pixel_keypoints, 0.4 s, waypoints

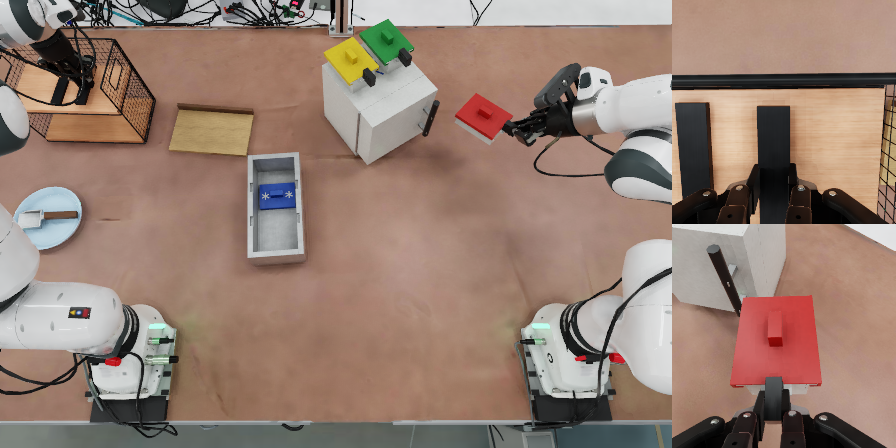R 432 -232 976, -42 -7 90, 67 -70 25, 17. L -664 -374 1062, 0 35 94, 100 3 -1, 26. Camera 1044, 0 -34 -94

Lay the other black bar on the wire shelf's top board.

R722346500674362502679354498 L221240499255291499247290499
